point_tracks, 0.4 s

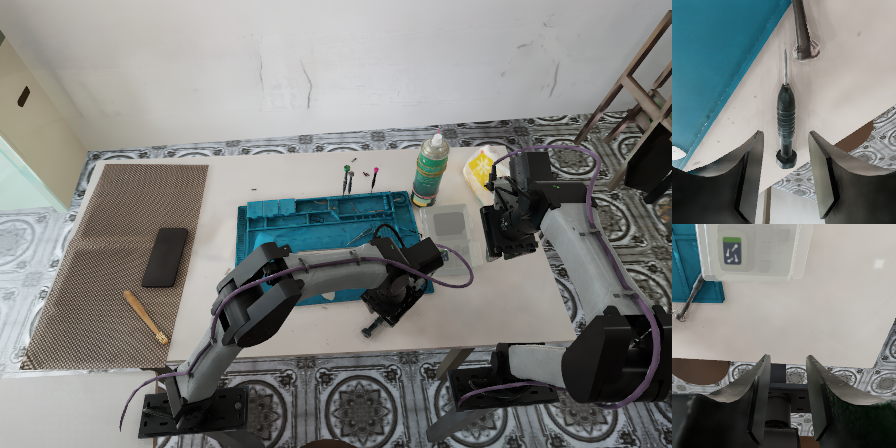R 333 62 853, -3 26 96, 99 -10 5, 33. L 101 202 917, 15 45 88, 68 60 -42, 40. Camera 906, -1 -56 -83
0: (524.6, 241.2, 0.737)
1: (485.1, 255.4, 0.851)
2: (509.9, 252.8, 0.854)
10: (378.7, 299.3, 0.811)
11: (391.7, 324.4, 0.905)
12: (372.0, 305.7, 0.930)

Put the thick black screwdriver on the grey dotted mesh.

0: (524.5, 241.2, 0.737)
1: (484.9, 255.4, 0.851)
2: (510.1, 252.8, 0.854)
10: (379.3, 301.7, 0.827)
11: (391.2, 326.3, 0.921)
12: (371.6, 308.2, 0.945)
